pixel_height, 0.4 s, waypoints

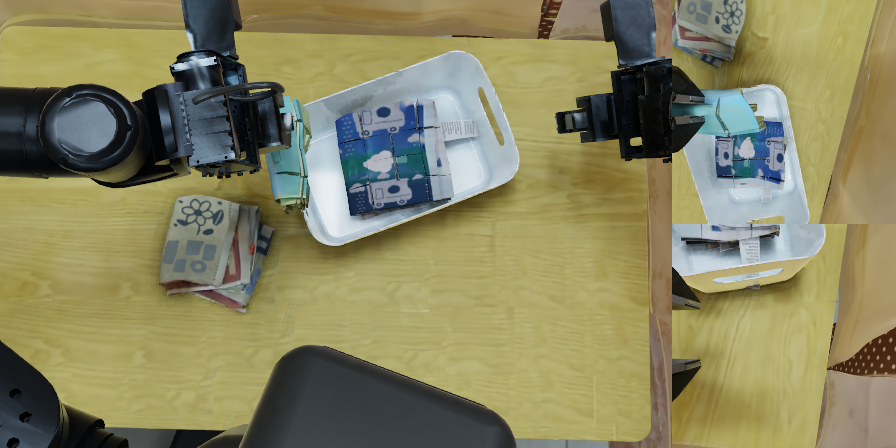R 312 983 292, -12 97 22, 98 9 15, 38. L -72 853 234, 18 97 16, 97 -20 14, 9. Camera 1168, 0 99 16, 100 0 0

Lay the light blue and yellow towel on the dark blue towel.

R601120191501501498501 L271137315500500500491
